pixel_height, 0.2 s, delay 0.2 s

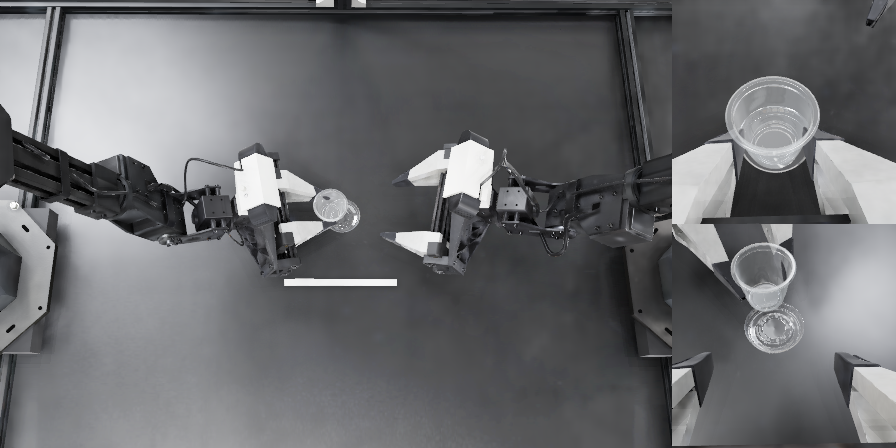R 79 742 234, -84 51 18, 21 -1 98, 65. L -17 775 242, 87 45 19, 21 0 -98, 31. Camera 812, 0 96 28, 100 0 0

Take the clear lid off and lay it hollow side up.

R421211089500500499501 L334214024500500500497
